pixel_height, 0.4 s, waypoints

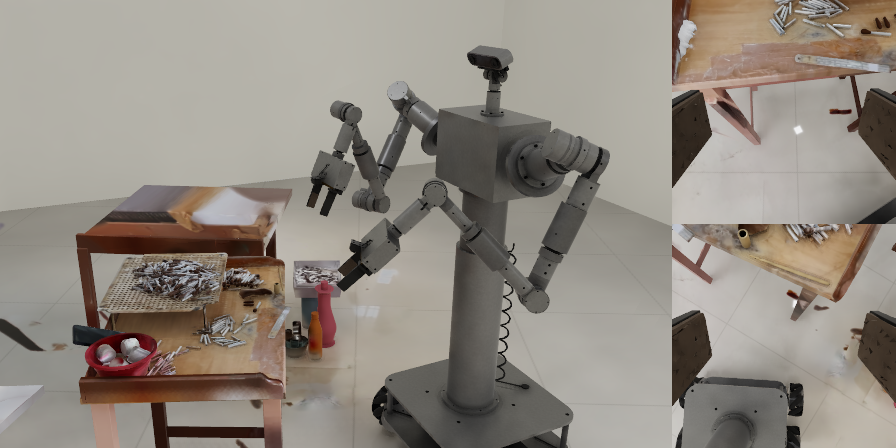R -54 655 1939, -36 91 -19, -48 -1 88, 78. L 20 686 1501, -71 71 2, 3 1 100, 78. Base. Camera 872, 0 34 94, 100 0 0

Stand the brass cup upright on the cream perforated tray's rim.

R318207217 L344277186 B520497507
